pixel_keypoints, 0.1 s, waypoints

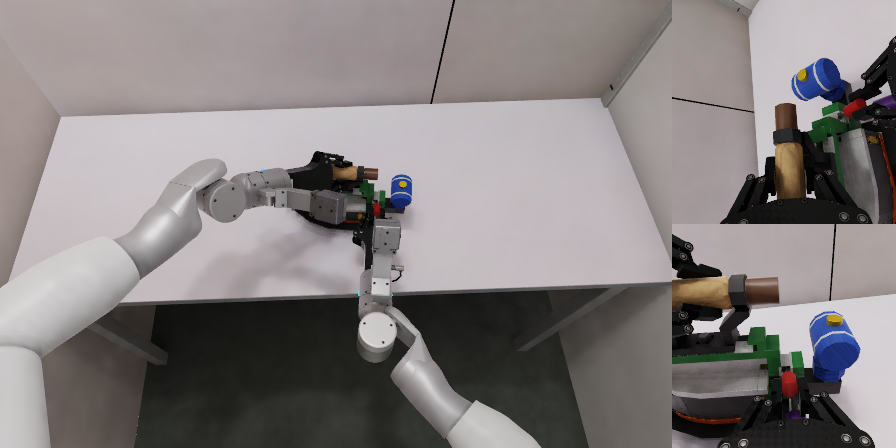R 80 -20 896, 6 -80 59, 100 5 -3, 14. L 18 -96 849, 76 -21 61, -4 93 37, 25. Camera 867, -1 -47 -88

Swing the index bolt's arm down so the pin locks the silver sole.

R533572521529491513539491513 L456438499508431495509416506
